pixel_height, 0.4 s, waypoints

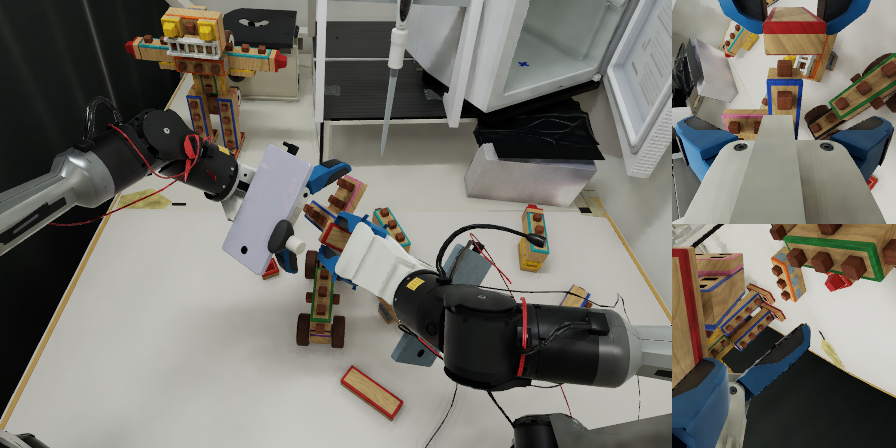R 26 477 395, -32 54 78, -43 65 -63, 29. L 10 530 471, 72 67 20, -44 65 -62, 29. Camera 705, 4 75 66, 100 -5 0

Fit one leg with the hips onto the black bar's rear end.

R336233235503500501471 L327220179502501500471
